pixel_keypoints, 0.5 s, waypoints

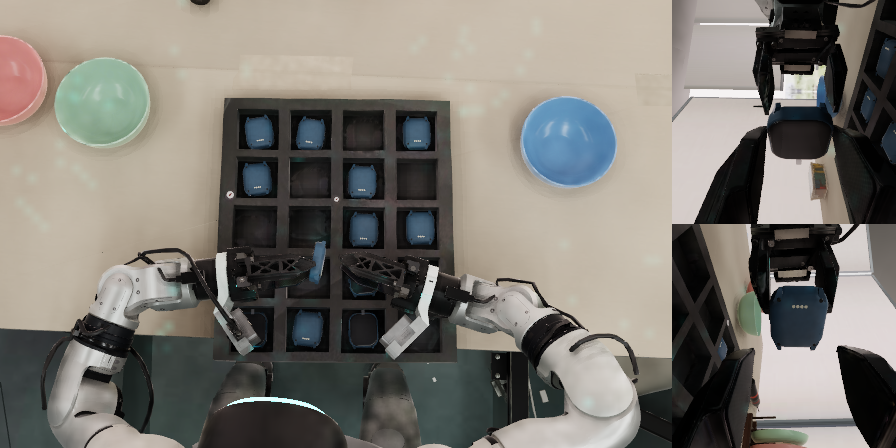R 15 49 862, -96 -28 8, 0 -25 -97, 48. L -35 53 858, 99 -11 3, 0 23 97, 38. Camera 987, 0 -22 -97

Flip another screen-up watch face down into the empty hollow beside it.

R589597499493564501491545496 L371584500472571493470562508
